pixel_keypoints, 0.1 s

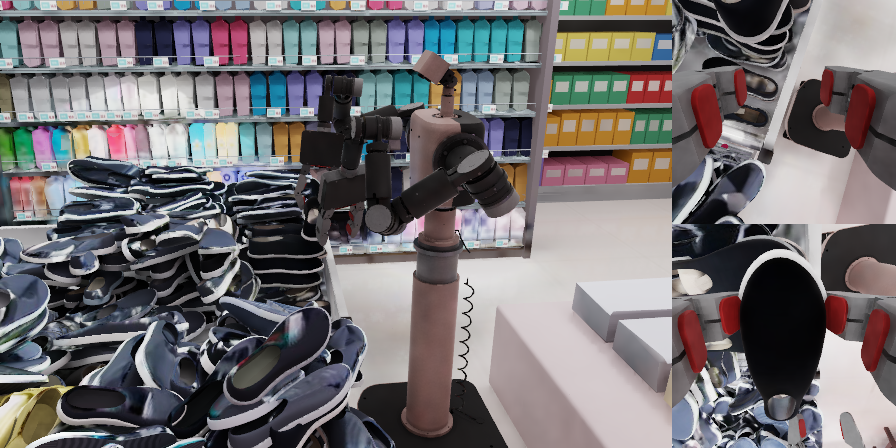R -65 -51 2018, -9 98 18, 100 10 -1, 67. L 2 36 1801, -12 67 73, 92 -20 34, 84. Camera 1015, 0 -94 -34

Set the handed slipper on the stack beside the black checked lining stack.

R483428503474479503486481502 L506479503516513504484528499
